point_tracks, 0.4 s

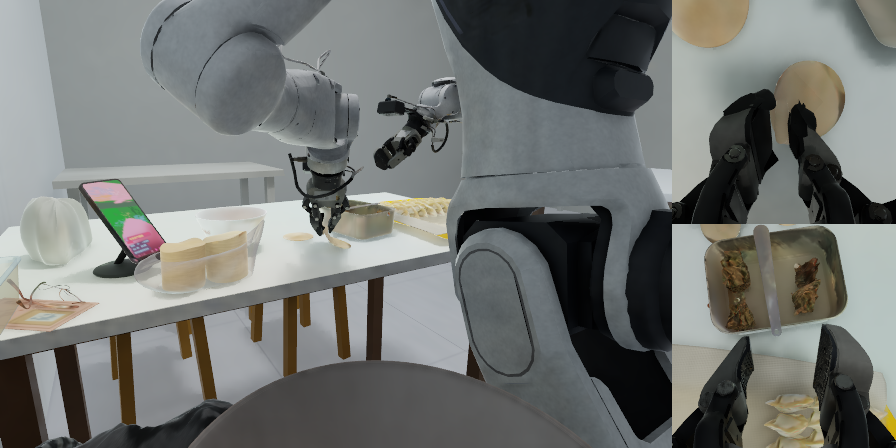R 124 -154 1010, -65 73 -23, -53 -21 82, 45. L -22 7 835, -4 78 62, 100 -1 8, 9. Camera 246, 0 -97 -23
0: (412.6, 132.5, 1.038)
1: (392.7, 165.2, 0.984)
2: (376.6, 163.0, 1.037)
10: (327.1, 178.8, 0.760)
11: (332.4, 227.1, 0.836)
12: (318.9, 227.2, 0.834)

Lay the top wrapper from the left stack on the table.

0: (402.8, 134.2, 1.045)
1: (387.2, 167.8, 0.989)
2: (372.2, 166.3, 1.025)
10: (321.1, 188.5, 0.764)
11: (326.5, 235.6, 0.840)
12: (314.2, 235.8, 0.837)
